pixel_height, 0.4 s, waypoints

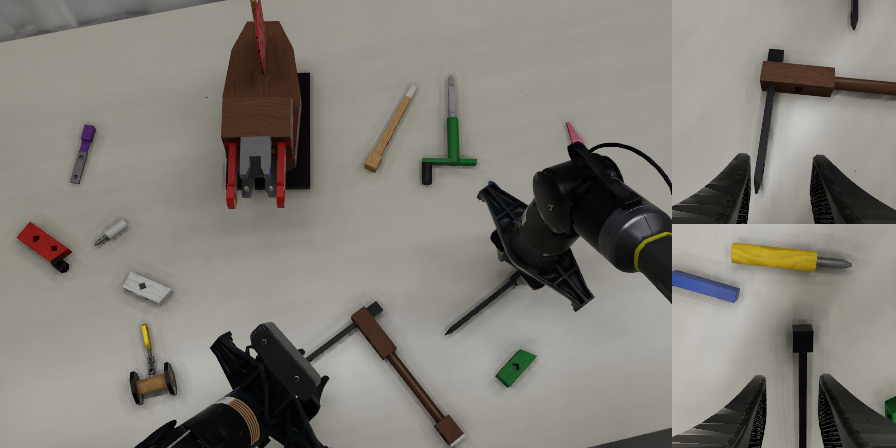R 214 838 245, -2 100 -2, 59 -1 -81, 27. L -33 828 118, 47 74 48, 67 5 -74, 32. Camera 904, 0 94 33, 100 0 0

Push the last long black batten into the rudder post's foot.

R530264052503498496501 L331357054503507494480
